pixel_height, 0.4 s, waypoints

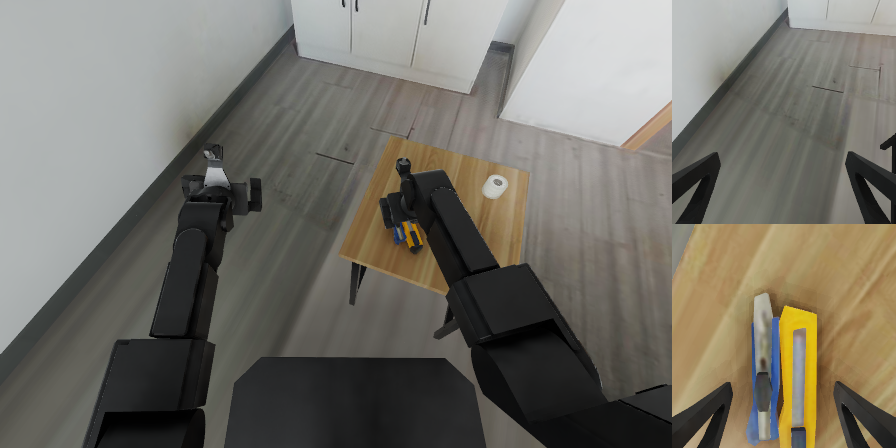R 147 606 361, -5 98 20, 98 2 19, 79. L -236 507 398, -7 51 86, 99 12 1, 99. Base. Camera 628, -2 87 50, 100 2 0

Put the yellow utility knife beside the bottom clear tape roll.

R403220016499499499494 L231182121500500500499 B500500500
